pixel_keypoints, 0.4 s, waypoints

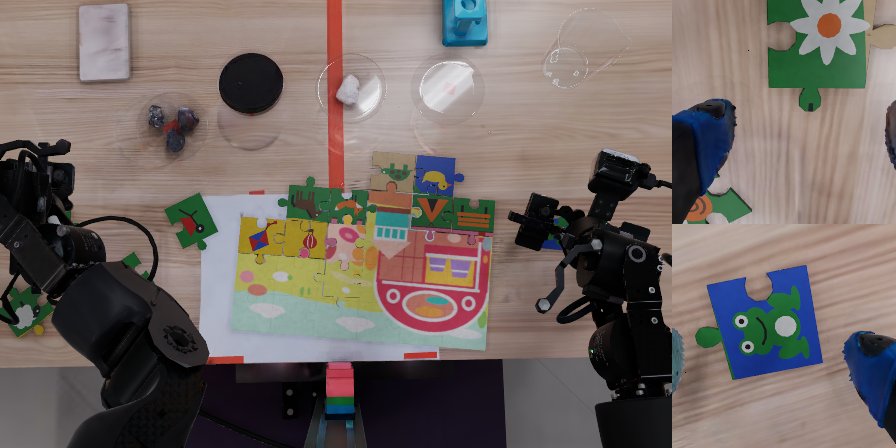R 279 -1 810, 10 -20 97, 95 30 -4, 64. L -339 2 815, -20 11 97, 0 -99 12, 58. Camera 848, 0 -11 -99

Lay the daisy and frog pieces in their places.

R756533502694483502765516502 L197485500223453501220554500
